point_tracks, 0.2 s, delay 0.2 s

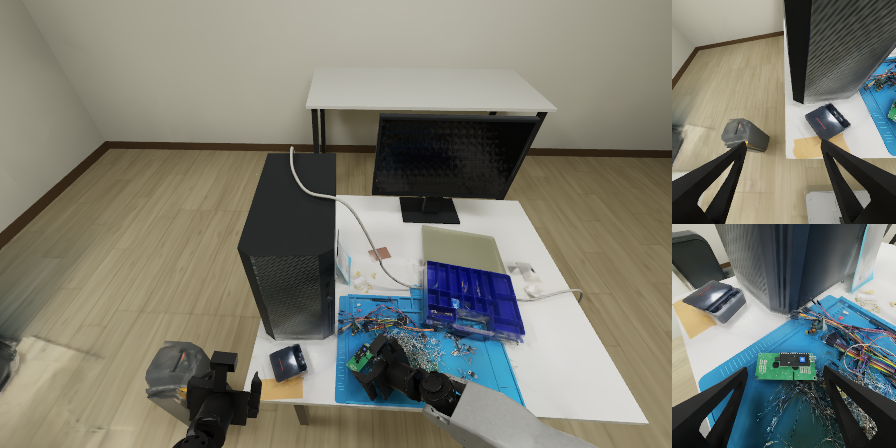R 79 347 770, -61 1 79, 67 -52 53, 89. L -216 321 638, -4 -14 99, 99 13 6, 89. Base. Camera 820, 0 -71 -70
0: (404.4, 378.5, 0.675)
1: (353.4, 376.9, 0.741)
2: (379.9, 344.3, 0.799)
10: (213.2, 420.5, 0.519)
11: (259.7, 378.6, 0.641)
12: (207.6, 373.3, 0.635)
base: (0.000, 0.000, 0.000)

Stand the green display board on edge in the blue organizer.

0: (404.0, 379.3, 0.684)
1: (353.6, 377.2, 0.751)
2: (380.2, 345.1, 0.808)
10: (213.2, 420.2, 0.519)
11: (259.8, 378.5, 0.641)
12: (207.7, 373.1, 0.635)
